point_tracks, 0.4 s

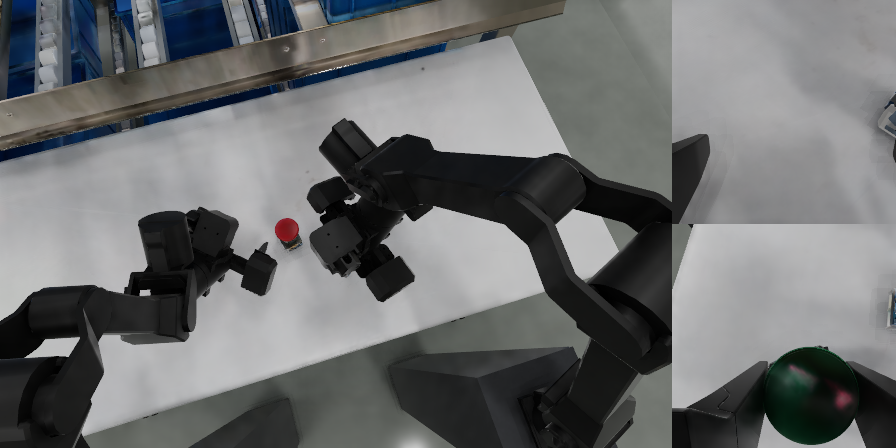R 12 52 659, -31 50 81, -56 -78 28, 33. L -162 22 729, 29 -38 88, 91 40 -13, 86. Camera 746, 1 -30 -95
0: (373.5, 217.6, 0.562)
1: (353.5, 272.0, 0.651)
2: (334.2, 244.2, 0.666)
10: (199.6, 270.7, 0.624)
11: (267.9, 249.6, 0.722)
12: (212.8, 224.4, 0.736)

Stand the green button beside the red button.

0: (354.0, 196.9, 0.584)
1: (324.8, 235.5, 0.682)
2: (322.1, 223.8, 0.688)
10: (199.6, 270.7, 0.624)
11: (267.9, 249.6, 0.722)
12: (212.9, 224.4, 0.736)
